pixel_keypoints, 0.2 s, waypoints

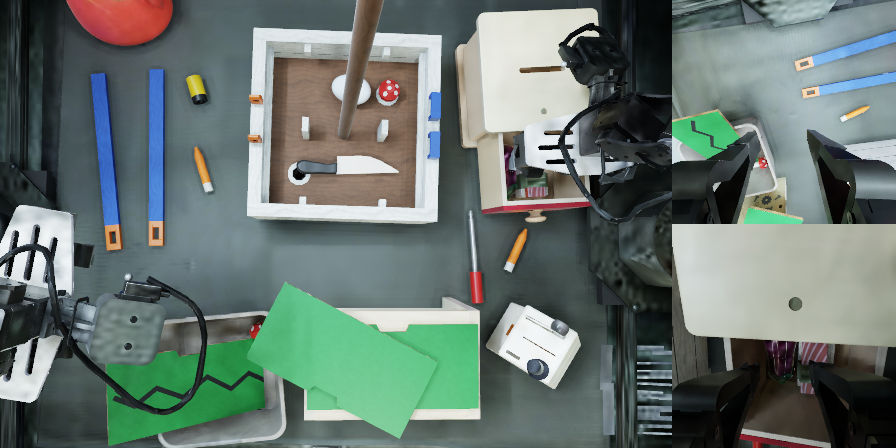R 249 -80 623, -21 -2 98, 98 -5 21, 39. L -254 62 485, -3 3 100, 18 -98 4, 42. Camera 701, 3 -3 -100

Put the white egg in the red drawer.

R778371426682397442724396440 L168616500253545500240643500
